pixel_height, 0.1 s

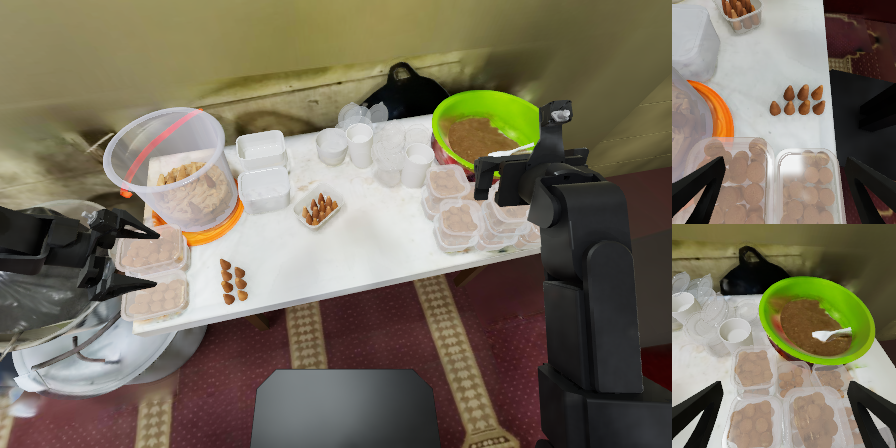R 283 374 330, 6 52 85, 99 -12 1, 99. L -334 494 214, 68 72 15, 24 -2 -97, 95. Base. Camera 623, 0 87 50, 100 0 0

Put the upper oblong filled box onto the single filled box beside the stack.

R510163249 L139258128500499499505 B500500500
